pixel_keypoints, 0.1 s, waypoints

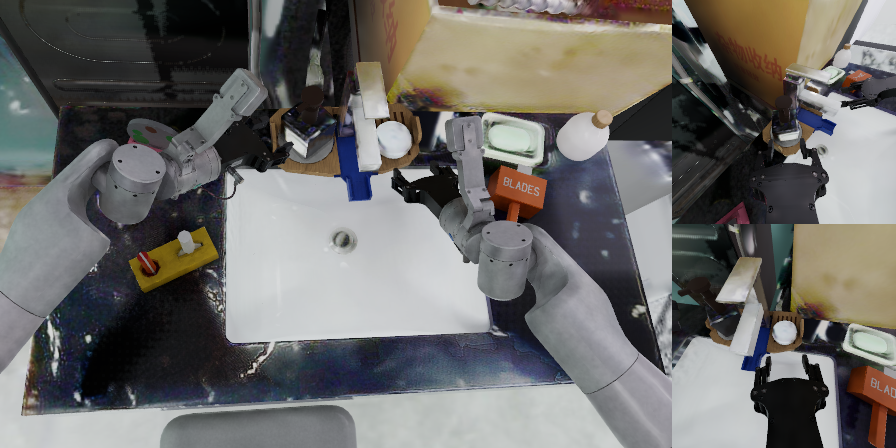R 131 -82 881, -29 -50 81, 95 -21 21, 58. L -98 -134 834, 56 -36 75, 68 72 -16, 49. Camera 1012, 13 -34 -93

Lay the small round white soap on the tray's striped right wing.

done
